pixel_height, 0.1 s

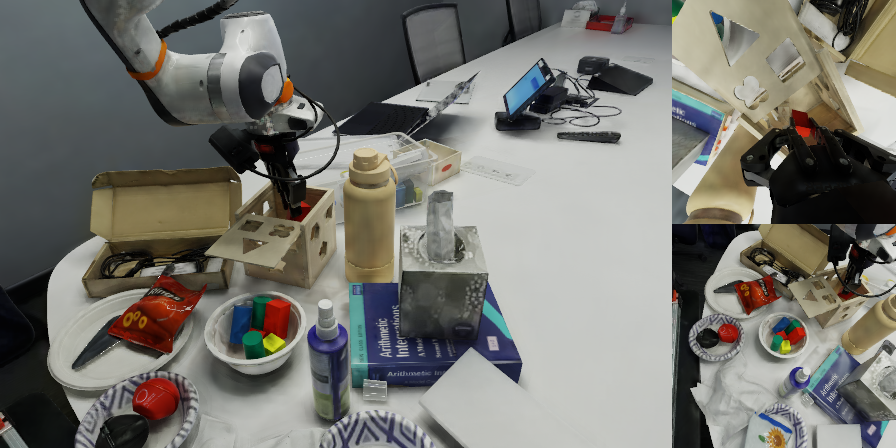R -101 432 762, 10 99 9, -50 -2 87, 31. Camera 558, -2 53 85, 100 4 0

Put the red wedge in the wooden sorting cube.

R294216103502500498470
